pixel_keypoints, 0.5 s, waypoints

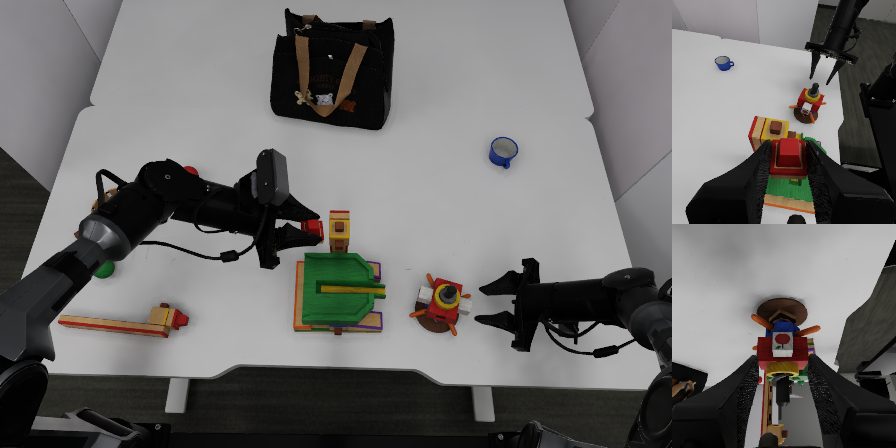R 249 134 762, -61 17 77, -29 86 -42, 45. L -37 7 671, 80 21 56, 12 86 -50, 31. Camera 848, 0 -45 -90

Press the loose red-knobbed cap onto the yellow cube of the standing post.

R721617500653594500647649500 L419452498499492489498473465
